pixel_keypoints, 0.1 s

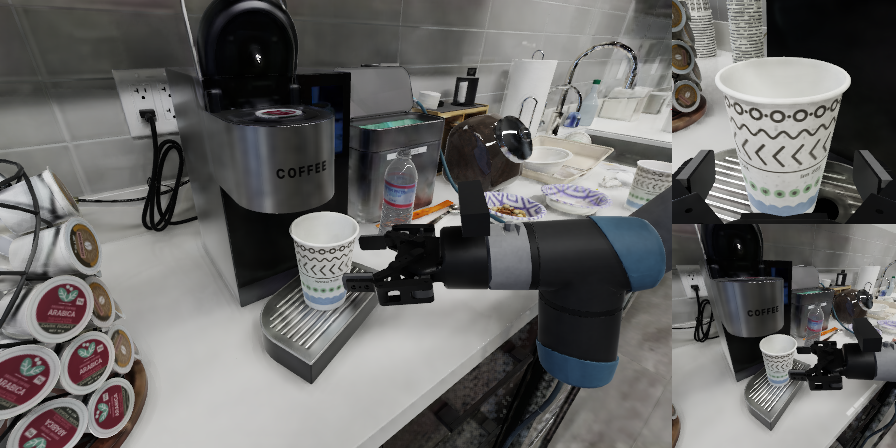R 28 48 427, -94 7 34, 27 -46 84, 85. Camera 357, 1 -88 -48

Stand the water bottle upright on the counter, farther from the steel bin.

R630544479522587474539518487
